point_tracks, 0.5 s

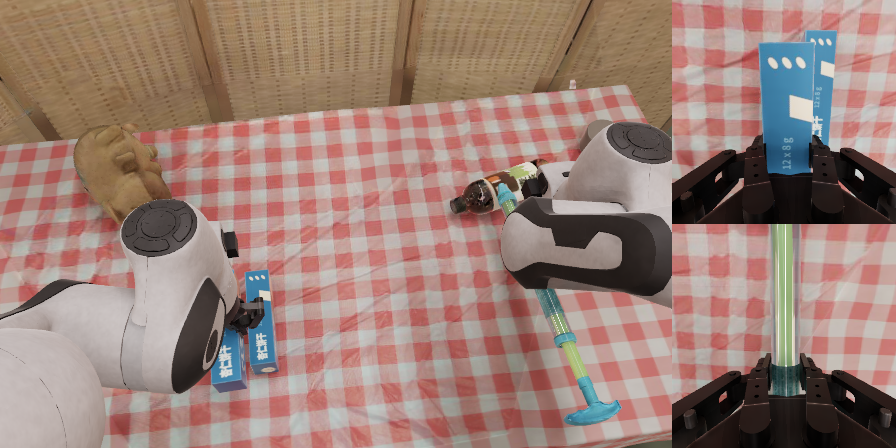R 318 77 847, 0 50 87, 99 -12 7, 26. L -162 156 791, 1 47 88, 99 -14 7, 34. Camera 891, 0 -50 -87
0: (567.3, 236.5, 0.743)
1: (524.8, 275.1, 0.845)
2: (552.8, 271.5, 0.848)
10: (207.7, 302.6, 0.685)
11: (243.7, 328.0, 0.792)
12: (206.9, 333.6, 0.789)

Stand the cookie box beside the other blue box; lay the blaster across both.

0: (567.2, 236.4, 0.743)
1: (532.6, 274.0, 0.846)
2: (545.0, 272.4, 0.847)
10: (268.6, 280.4, 0.693)
11: (284.6, 312.0, 0.798)
12: (271.1, 314.1, 0.797)
